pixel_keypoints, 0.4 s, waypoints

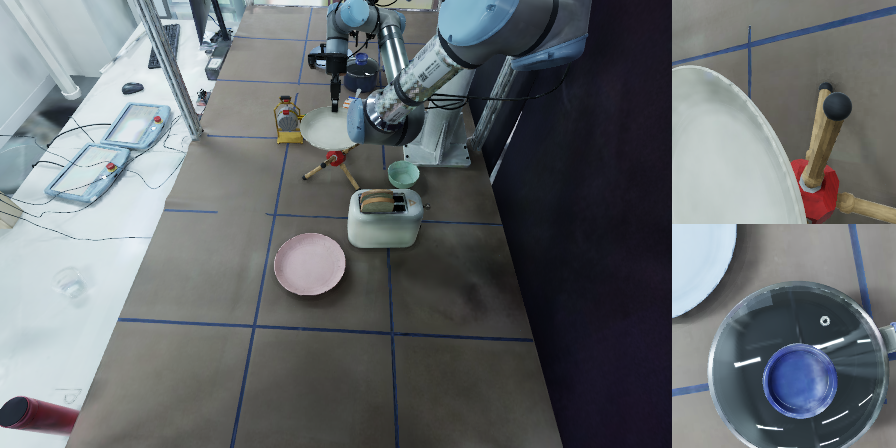R 110 -770 1501, -1 57 82, 97 19 -12, 40. L -4 -406 1237, -4 98 21, 3 -21 98, 5. Camera 1008, 1 -57 -82

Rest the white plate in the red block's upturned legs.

R528188500518231500533234499 L502275504501329500501329508
